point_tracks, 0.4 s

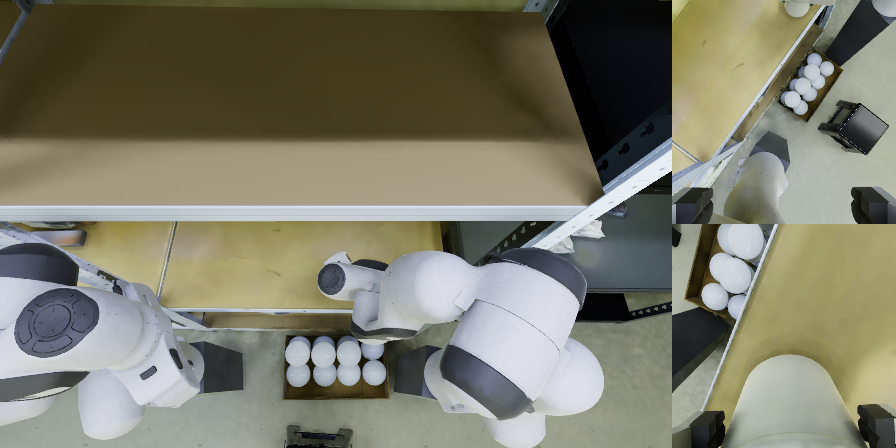R 71 183 1037, 29 22 93, -48 -81 34, 76. L -279 208 615, 1 39 92, 58 75 -33, 78. Camera 1092, 1 -41 -91
0: (349.9, 283.8, 0.925)
1: (368.8, 300.9, 1.020)
2: (352.1, 272.3, 1.053)
10: (139.4, 336.9, 0.505)
11: (187.8, 368.6, 0.599)
12: (163.7, 320.1, 0.631)

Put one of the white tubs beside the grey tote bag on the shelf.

0: (350.3, 285.8, 0.925)
1: (368.3, 301.4, 1.022)
2: (353.3, 276.3, 1.052)
10: (139.5, 336.9, 0.505)
11: (187.8, 368.6, 0.599)
12: (163.6, 320.1, 0.631)
